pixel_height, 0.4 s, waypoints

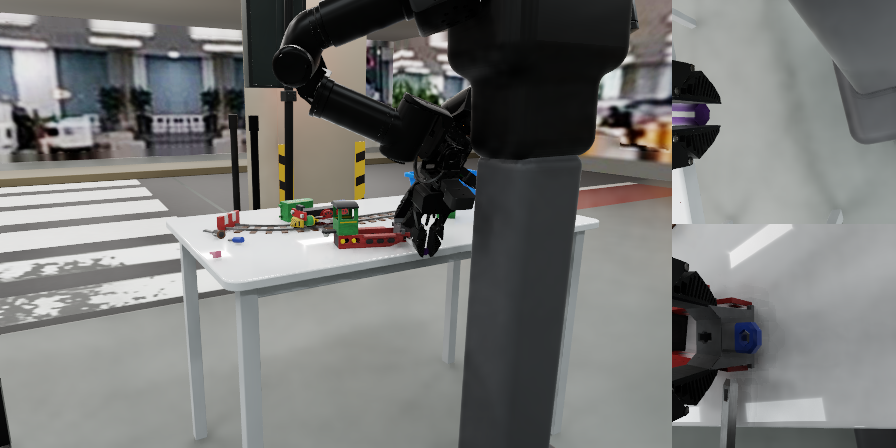R 175 288 1238, -50 86 -6, 24 7 -97, 48. L 206 320 1089, -6 97 25, -97 0 -23, 18. Camera 344, 0 23 97, 100 0 0

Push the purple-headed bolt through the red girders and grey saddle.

R404222054500500500455 L426250024500500500482
